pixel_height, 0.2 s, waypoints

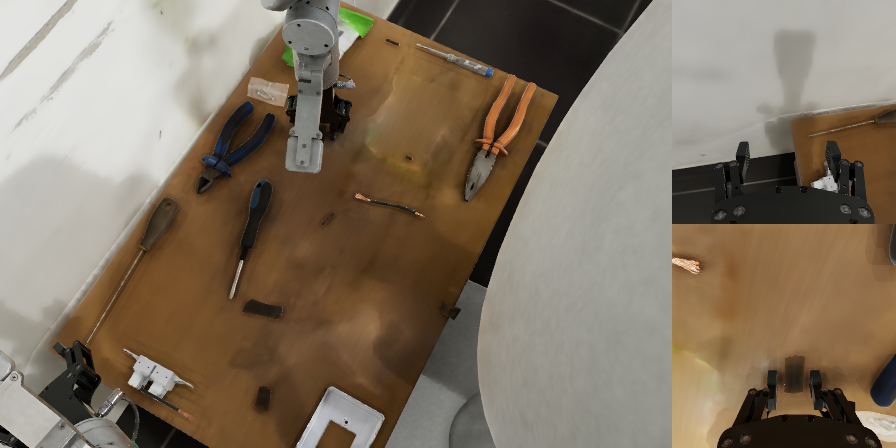R -23 849 537, 1 100 0, -99 1 12, 29. L -290 663 129, -64 59 50, 61 -1 79, 69. Camera 862, 0 91 41, 100 0 0

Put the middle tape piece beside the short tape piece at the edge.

R320131010500501500488
